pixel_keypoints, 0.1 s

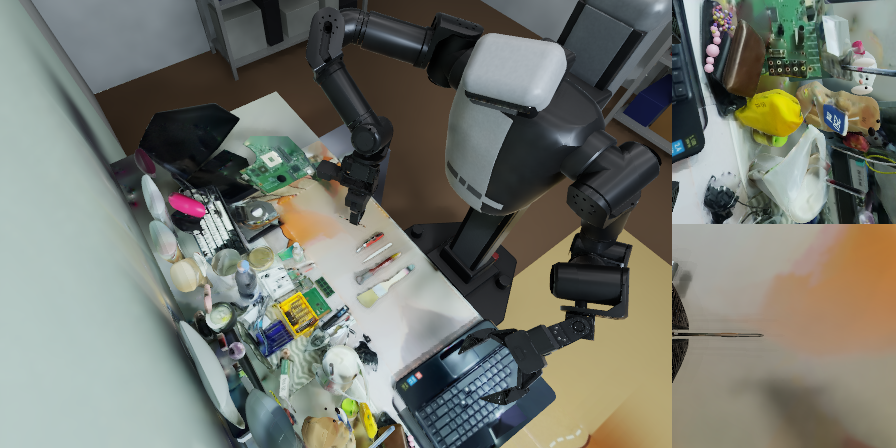R 67 -7 1200, 0 54 84, 44 -76 48, 6. L 288 338 837, -77 53 36, -32 -81 50, 92. Camera 1085, 0 -53 -85

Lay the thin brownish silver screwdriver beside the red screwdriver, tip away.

R524462503521498505523492502 L680695500616689502643769498
